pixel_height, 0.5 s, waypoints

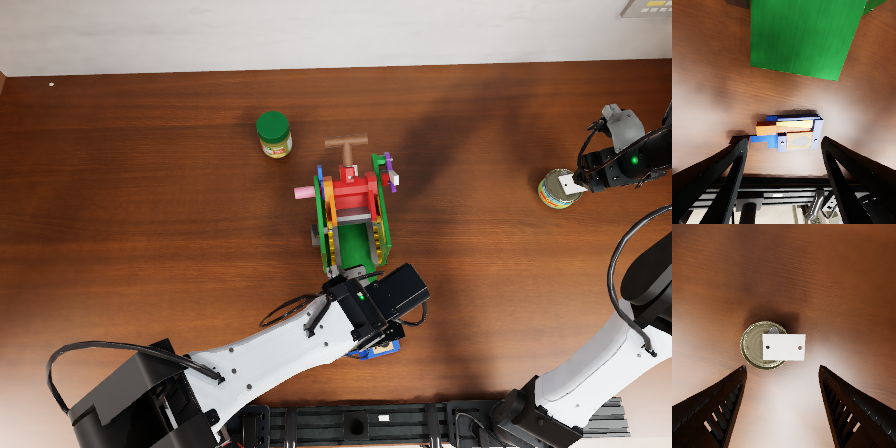R 481 688 364, -5 96 26, 98 0 21, 73. L 45 732 87, 12 99 4, 95 -12 27, 73. Camera 785, -1 93 36, 100 1 0

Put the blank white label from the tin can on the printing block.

R595177090499500500501 L365330053500500500501
